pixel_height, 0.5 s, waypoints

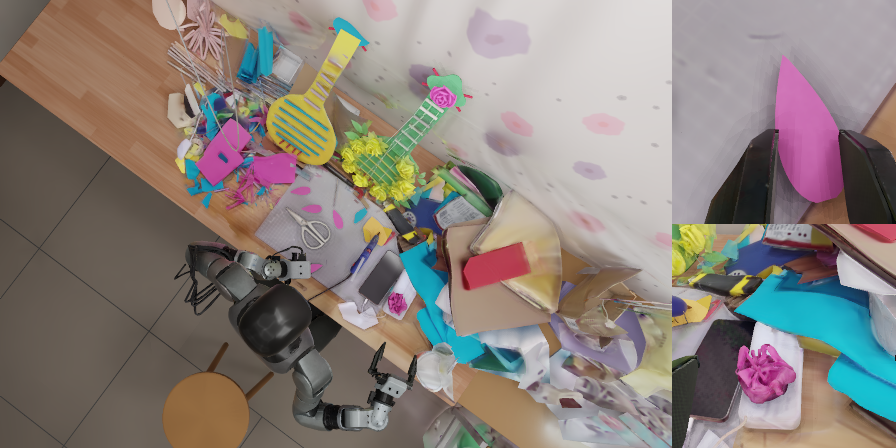R 165 1188 -248, 38 26 89, 91 6 -41, 82. L -87 1358 -33, 67 74 -1, -1 -1 -100, 24. Camera 1373, 0 100 8, 100 0 0

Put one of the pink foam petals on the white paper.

R399353185 L333291047477538473476
